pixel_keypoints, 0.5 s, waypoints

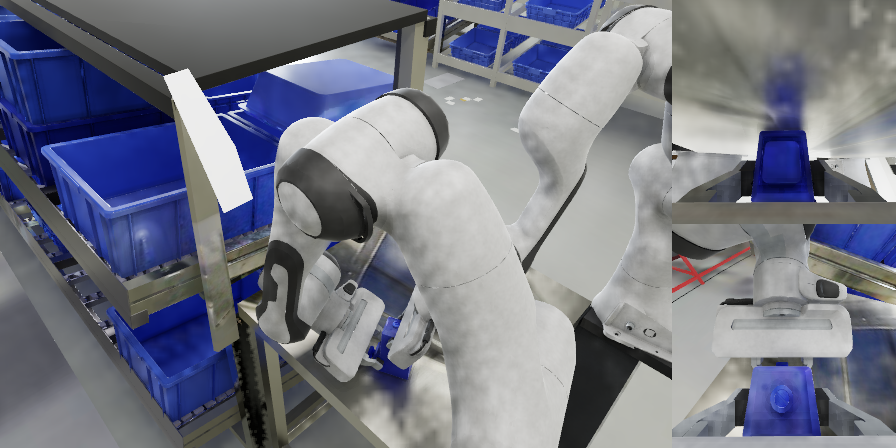R 118 204 932, -48 55 68, 38 -57 73, 46. L 91 257 985, 80 60 5, 38 -57 73, 41. Camera 843, 0 -79 -61

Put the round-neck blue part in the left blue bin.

R611572478567623497570611461 L497640503547687489543698519
